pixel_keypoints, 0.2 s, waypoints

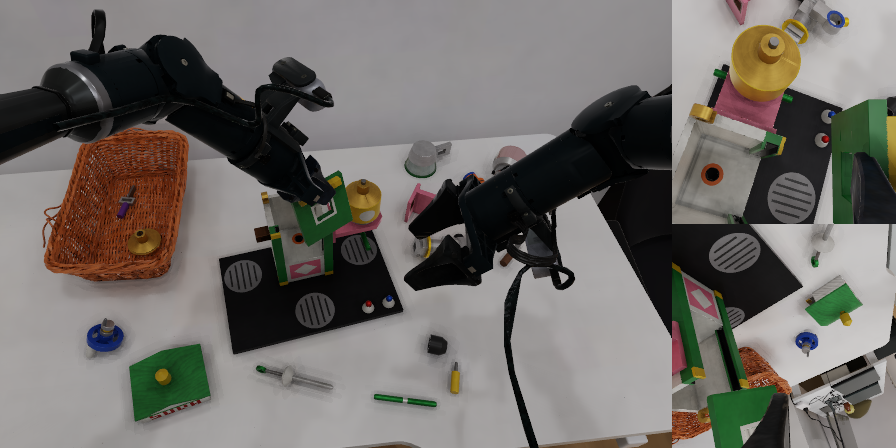R 95 31 535, -70 49 52, -17 59 -79, 81. L -20 -44 581, 57 35 74, 53 54 -66, 16. Camera 695, 0 -60 -80

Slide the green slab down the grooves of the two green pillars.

R680459500586504497583586503 L402361544464448555460431534
